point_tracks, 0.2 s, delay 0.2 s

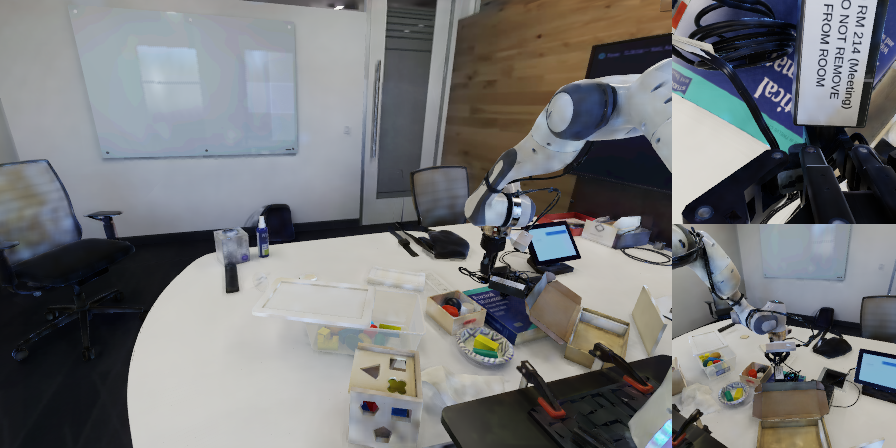R 510 188 1111, -2 95 32, -61 24 -76, 16. Camera 670, 2 -94 -35
0: (492.1, 246.6, 1.073)
1: (487.1, 277.2, 1.125)
2: (484.4, 281.1, 1.098)

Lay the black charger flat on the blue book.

0: (489.8, 255.2, 1.082)
1: (484.3, 285.6, 1.131)
2: (482.6, 287.9, 1.116)
